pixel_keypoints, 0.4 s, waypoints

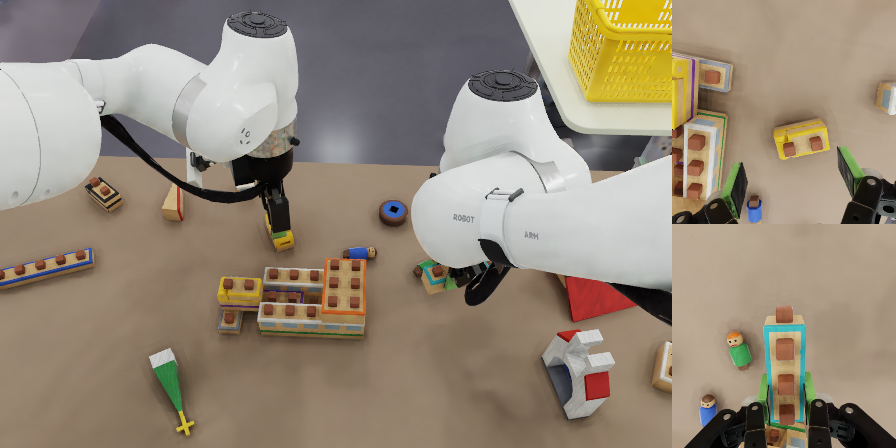R 168 72 832, -1 63 78, 31 74 -59, 32. L -104 -15 901, -4 63 78, -31 -75 59, 84. Camera 778, 0 -62 -78

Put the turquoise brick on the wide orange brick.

R548474438541548435543564456 L434404527432451522450514527
